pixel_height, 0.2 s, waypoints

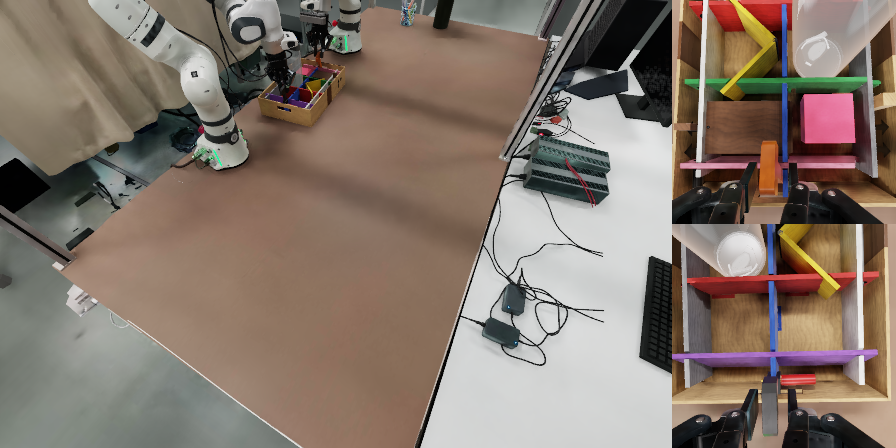R -238 709 1229, 3 99 12, 92 2 -40, 29. L -99 712 1532, -11 97 -23, -91 0 41, 31. Camera 858, -2 81 59, 100 2 0

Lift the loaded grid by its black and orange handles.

R282090147500500500511 L319054144502499500509
